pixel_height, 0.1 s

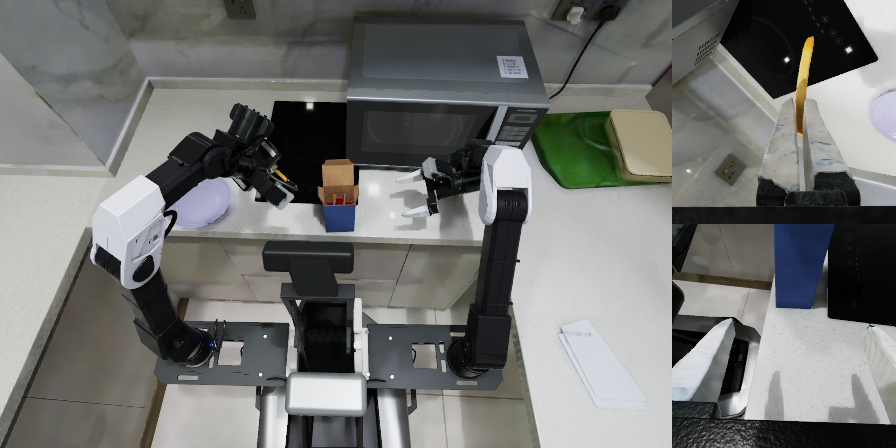R 158 761 512, -94 35 -3, -3 0 100, 97. L -161 629 502, 20 81 56, -71 51 -48, 7. Camera 888, -2 87 49, 100 2 0

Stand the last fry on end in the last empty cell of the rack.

R403196127500500500501 L284168267506515512494
